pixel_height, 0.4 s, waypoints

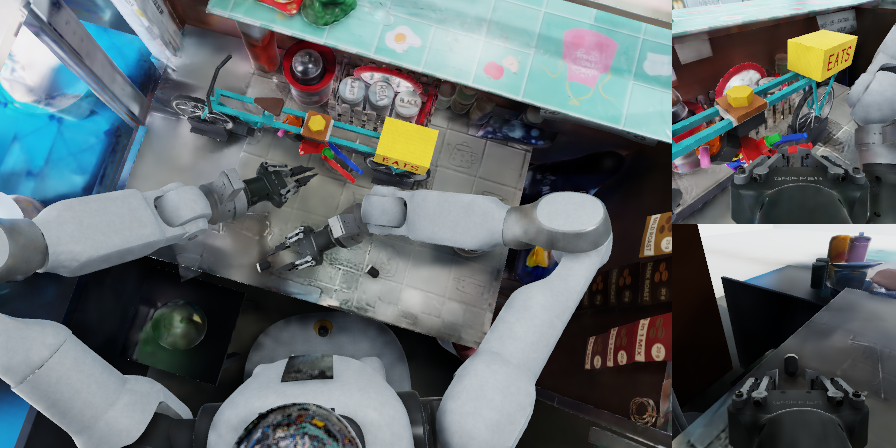R -136 1158 120, -82 50 -29, -33 0 94, 35. L -46 1026 291, 74 54 40, 48 0 -88, 13. Camera 1182, 0 98 18, 100 0 0

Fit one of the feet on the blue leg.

R268264013500500500499 L313172156500500500501
